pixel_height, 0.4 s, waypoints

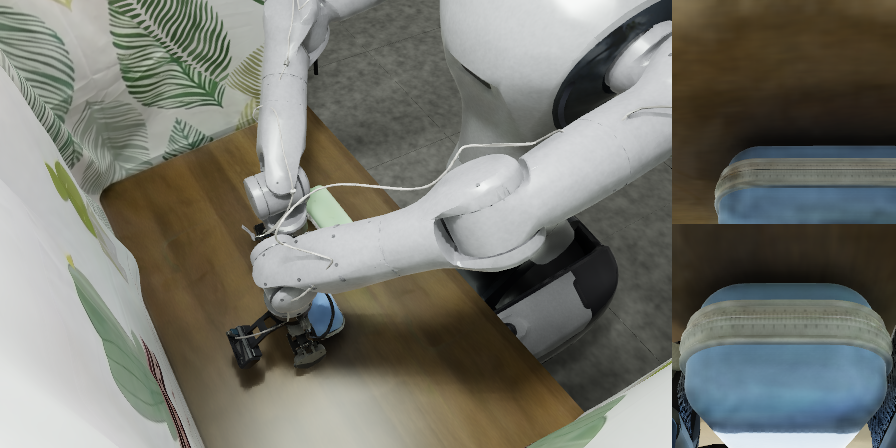R -75 857 450, 12 96 -23, 88 0 47, 83. L -81 857 337, 0 100 0, -46 0 89, 120. Camera 873, -1 82 57, 100 1 0

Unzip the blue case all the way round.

R303283017500501500477 L298331041500500500501
